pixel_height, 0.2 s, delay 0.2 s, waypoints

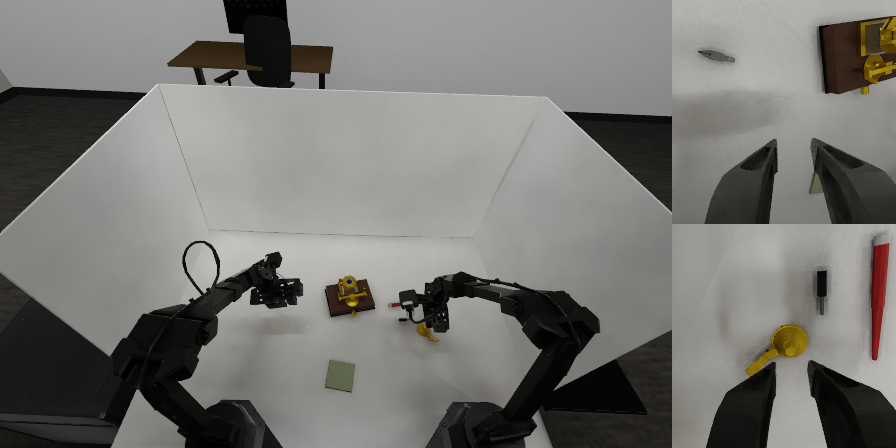R 319 875 432, 1 100 0, 5 0 100, 27. L -113 799 444, 34 92 18, 94 -35 1, 27. Camera 943, 2 72 70, 100 -3 0

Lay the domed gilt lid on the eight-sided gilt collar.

R427324049500500501499 L290303144501500500499
